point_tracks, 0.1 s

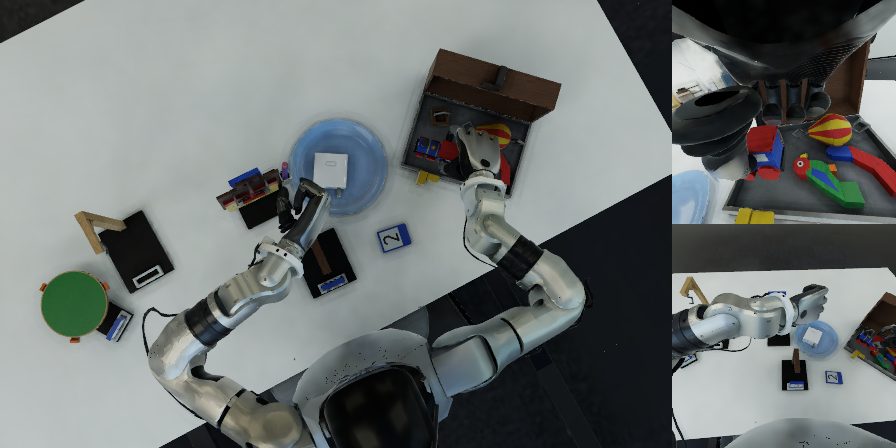R 190 -124 1262, -47 -10 88, -29 95 -5, 29, tips -6 -69 137, -7 -112 134, 5 -76 88, 19 -80 86, 30 -85 75. L -65 -57 1126, -44 -72 53, 89 -43 14, 22, tips -1 79 134, -4 114 134, 7 79 84, 22 81 85, 36 82 77. Camera 1339, 0 -7 -100
0: (493.3, 152.2, 1.156)
1: (451.3, 137.7, 1.263)
2: (443.1, 165.2, 1.260)
3: (-0.006, -0.069, 0.137)
4: (-0.007, -0.112, 0.134)
5: (0.005, -0.076, 0.088)
6: (0.019, -0.080, 0.086)
7: (0.030, -0.085, 0.075)
10: (327.6, 244.6, 1.062)
11: (305.9, 180.8, 1.129)
12: (281.2, 192.5, 1.123)
13: (-0.001, 0.079, 0.134)
14: (-0.004, 0.114, 0.134)
15: (0.007, 0.079, 0.084)
16: (0.022, 0.081, 0.085)
17: (0.036, 0.082, 0.077)

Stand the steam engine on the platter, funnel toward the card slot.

0: (493.7, 152.0, 1.154)
1: (449.1, 145.7, 1.260)
2: (445.7, 156.8, 1.259)
10: (327.7, 244.8, 1.062)
11: (306.7, 180.5, 1.129)
12: (280.6, 192.9, 1.122)
